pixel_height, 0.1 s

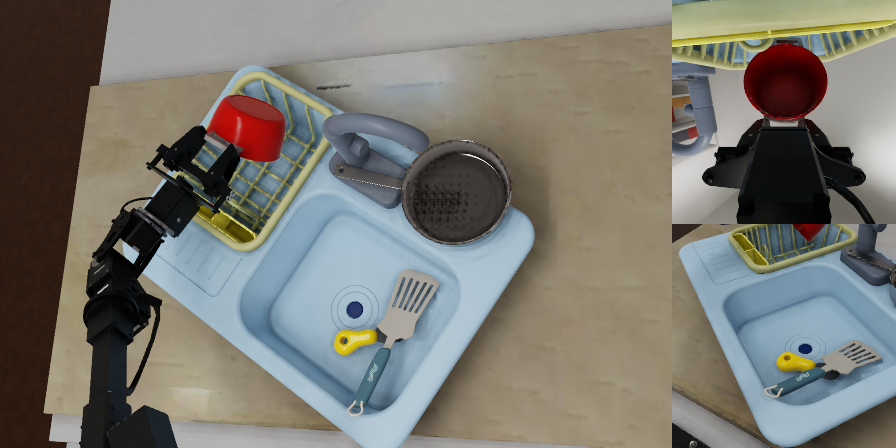R -342 640 277, 55 16 82, -82 -9 57, 39. Camera 799, -29 92 26, 95 31 0

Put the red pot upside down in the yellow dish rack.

R223143154502501493461
